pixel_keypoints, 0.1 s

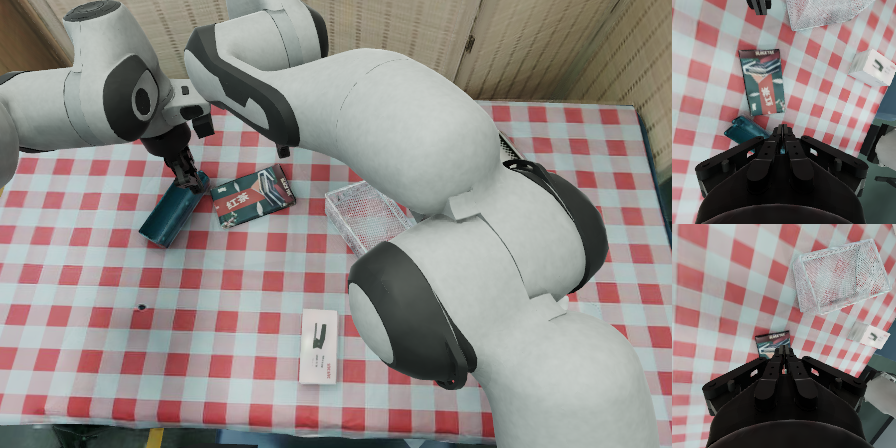R -99 -141 848, 3 60 80, 29 76 -58, 1. L -253 -71 820, 13 58 81, 29 76 -59, 1. Camera 869, -1 -38 -92

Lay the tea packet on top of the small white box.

R443317529450388525452396530 L333384527361456528360447523
